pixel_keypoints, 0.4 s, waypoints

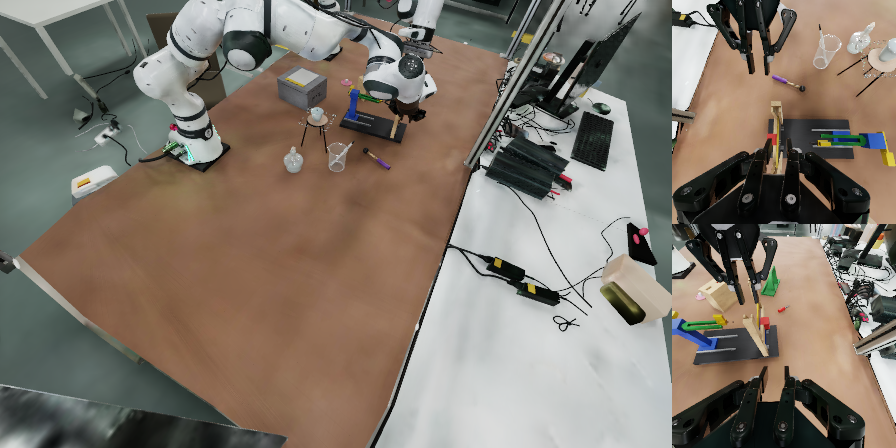R 273 -410 1160, 19 5 98, 90 38 -20, 30. L 284 -556 1239, -20 82 54, -94 -32 13, 27. Camera 876, 7 -58 -81

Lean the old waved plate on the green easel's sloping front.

R571323500565341499575345501 L575270515559314514572320513
